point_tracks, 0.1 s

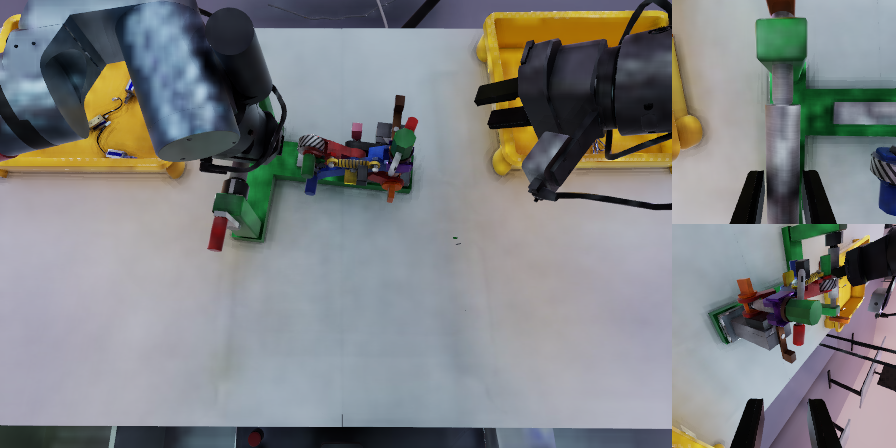R 179 -136 429, -69 -8 72, -62 -45 -64, 29. L -133 -113 532, -3 2 100, 99 14 3, 24. Camera 602, 0 -29 -96
0: (616.9, 88.5, 0.342)
1: (496.6, 120.9, 0.444)
2: (481.7, 93.6, 0.413)
10: (220.7, 121.3, 0.412)
11: (259.1, 148.4, 0.533)
12: (228.9, 144.1, 0.532)

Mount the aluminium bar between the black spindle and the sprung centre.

0: (617.0, 88.2, 0.342)
1: (496.6, 120.8, 0.444)
2: (481.7, 93.3, 0.413)
10: (220.7, 123.4, 0.411)
11: (250.8, 149.1, 0.532)
12: (237.0, 147.1, 0.531)
